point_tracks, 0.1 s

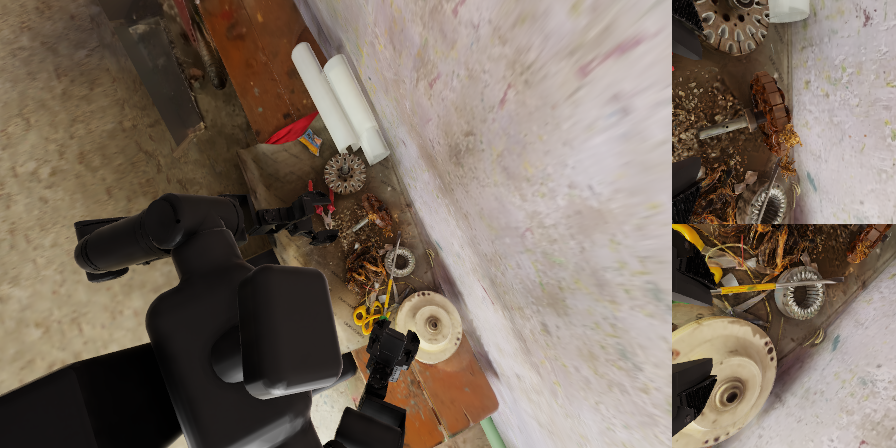R 170 281 953, 38 -34 86, 90 35 -26, 48. L 3 -24 1048, 78 -9 62, 26 95 -19, 82. Camera 1130, 0 -19 -98
0: (387.5, 357.5, 0.850)
1: (387.1, 322.7, 0.962)
2: (411.0, 333.4, 0.944)
10: (303.0, 219.2, 0.974)
11: (341.6, 232.4, 1.038)
12: (332.6, 199.9, 1.058)

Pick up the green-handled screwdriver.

0: (381.0, 332.7, 0.879)
1: (380.6, 304.5, 0.993)
2: (399.6, 309.9, 0.978)
